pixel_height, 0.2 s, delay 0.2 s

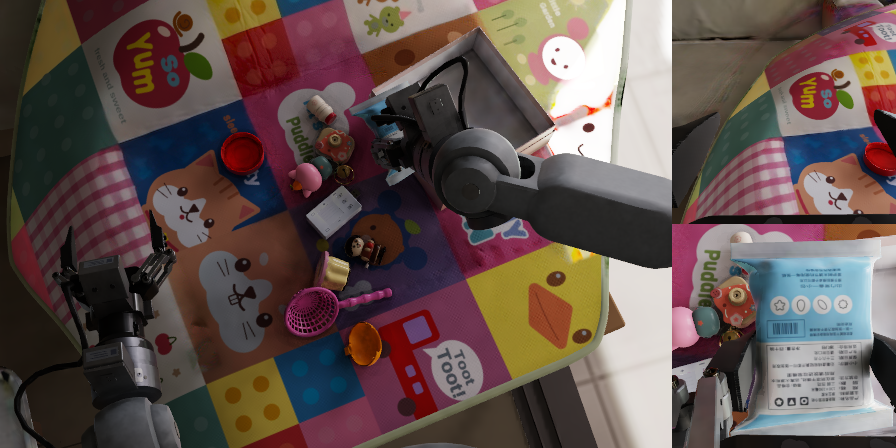R 87 1163 486, -22 83 51, 90 -2 43, 66. L -277 1056 326, -20 24 95, 98 -1 21, 98. Camera 1280, 0 96 29, 100 0 0

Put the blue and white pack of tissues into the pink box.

R431122113496502496481
